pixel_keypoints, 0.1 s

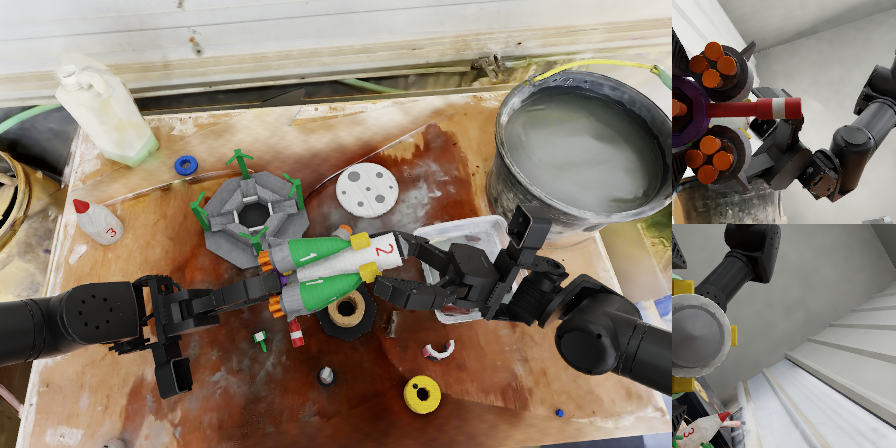R 43 52 606, -98 -14 -14, -4 -53 85, 90. L -77 84 618, 93 -31 -19, 25 15 96, 48. Camera 761, 0 -44 -90

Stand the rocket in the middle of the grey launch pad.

R610571496531595492523520499 L372623500449589467442589535
